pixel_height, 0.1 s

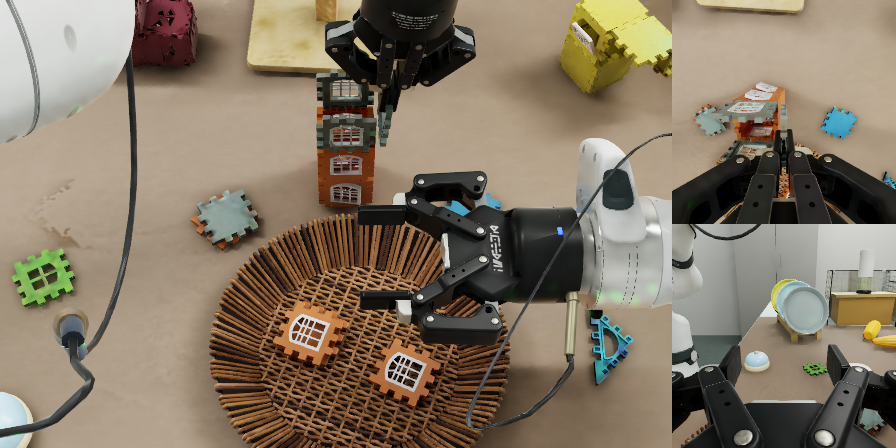R 21 681 369, -100 0 -1, -1 0 100, 72. L 46 719 555, -9 100 0, 100 9 1, 6. Camera 867, 0 86 51, 100 0 0

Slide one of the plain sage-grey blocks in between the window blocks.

R365257186500500500501 L386097149500500500494
